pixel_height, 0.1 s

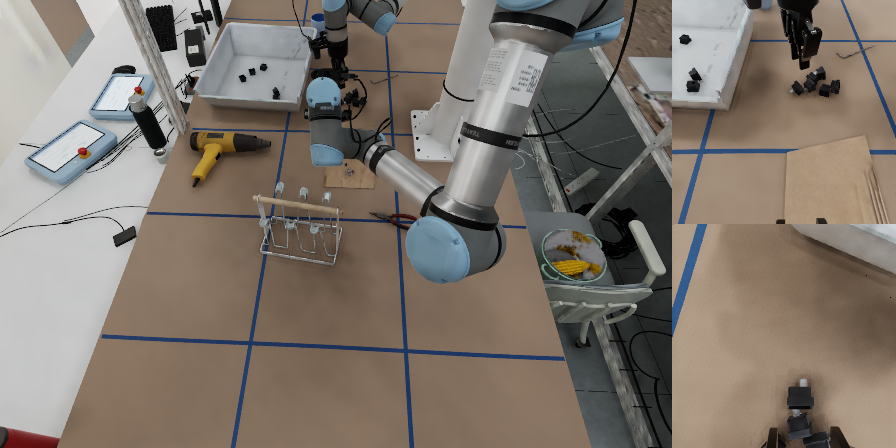R 18 905 1286, 8 100 -6, -31 8 95, 41. L -20 779 926, 2 77 64, 100 0 -4, 24. Camera 1000, 0 82 57, 100 0 0

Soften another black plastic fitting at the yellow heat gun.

R341084091500501499499 L328120223500500500499
